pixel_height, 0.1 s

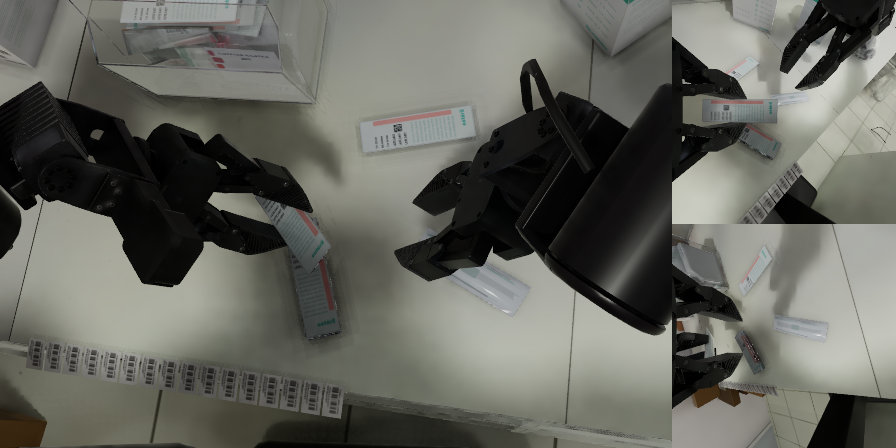R -46 739 186, -56 83 3, -33 -19 -92, 49. L -174 746 207, 56 83 -3, -63 40 -66, 36. Camera 856, -16 95 25, 99 17 0

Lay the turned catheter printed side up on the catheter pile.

R430236098495507471501 L290217099514525530489
